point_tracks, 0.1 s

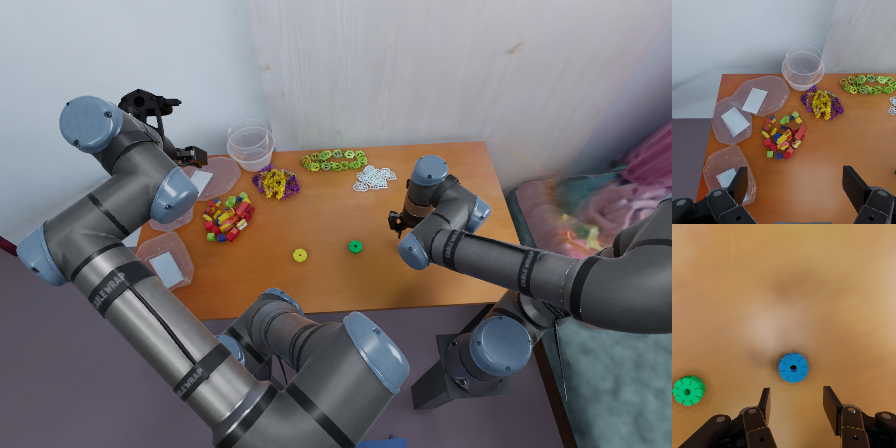R 214 36 1119, 1 51 86, 96 23 -15, 52. L -336 -126 822, -2 3 100, 100 -6 2, 87. Camera 1079, -2 -51 -86
0: (416.1, 214.5, 1.016)
1: (397.1, 233.4, 1.125)
2: (421.6, 239.3, 1.114)
10: (153.9, 153.1, 0.702)
11: (204.5, 163.6, 0.823)
12: (154.0, 166.3, 0.821)

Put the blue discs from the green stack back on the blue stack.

done
